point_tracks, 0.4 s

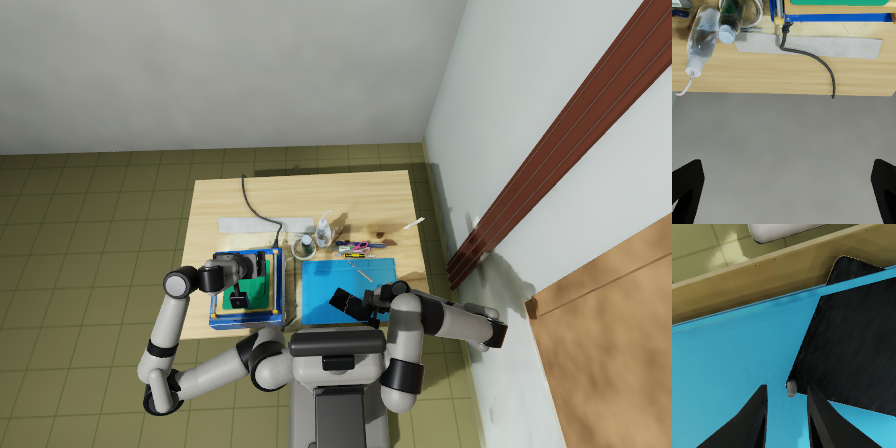R 149 318 1368, 0 47 88, -97 -20 11, 21. L -252 101 1007, 3 -12 99, -100 5 3, 89. Camera 1382, 0 -47 -88
0: (378.3, 298.3, 1.262)
1: (380.4, 308.5, 1.366)
2: (369.8, 306.1, 1.370)
10: (233.0, 270.3, 0.888)
11: (227.2, 260.6, 1.009)
12: (265.6, 258.9, 1.006)

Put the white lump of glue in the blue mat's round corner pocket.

0: (378.1, 298.8, 1.271)
1: (380.2, 309.0, 1.374)
2: (369.5, 306.6, 1.378)
